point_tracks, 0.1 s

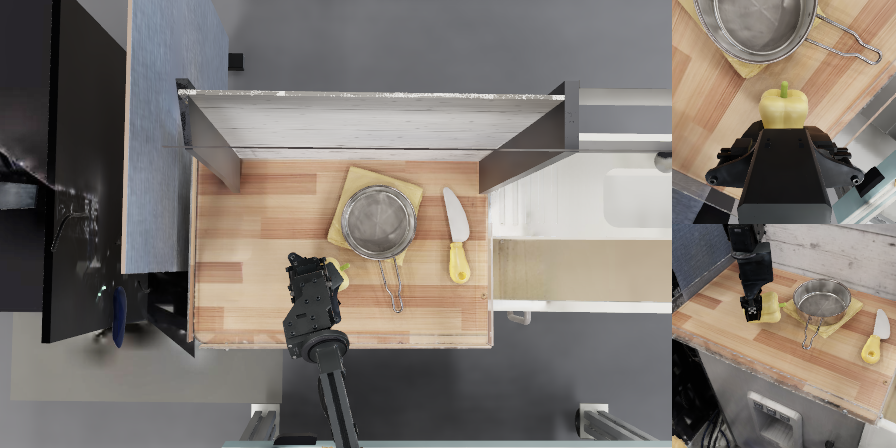R -27 81 996, 1 7 100, 57 82 -6, 38. Camera 1051, 0 -5 -100
0: (311.4, 289.0, 0.876)
1: (302.0, 269.1, 0.998)
2: (328.0, 306.4, 0.994)

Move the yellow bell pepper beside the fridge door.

0: (312.4, 291.8, 0.887)
1: (310.9, 283.3, 1.007)
2: (319.6, 296.1, 1.006)
